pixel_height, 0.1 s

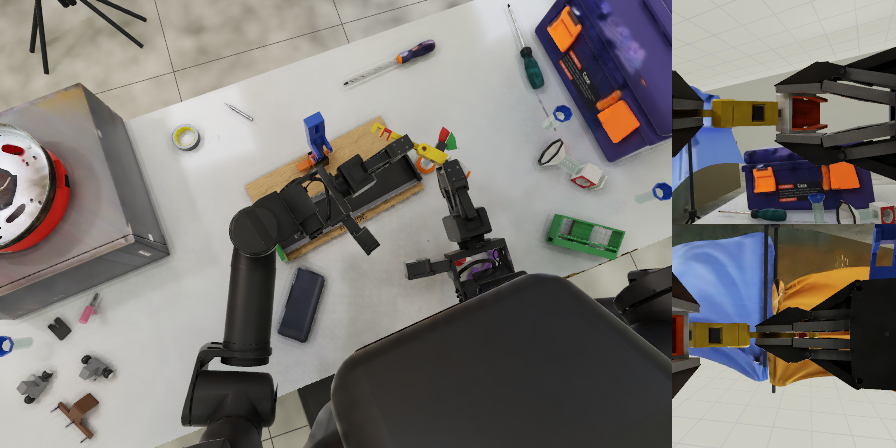R 196 640 217, -30 -15 94, -2 -99 -16, 34. L 117 634 261, 84 -10 54, 1 99 16, 6. Camera 893, 0 98 19, 100 0 0

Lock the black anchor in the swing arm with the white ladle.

R446171252500500500466 L402146259500500500494
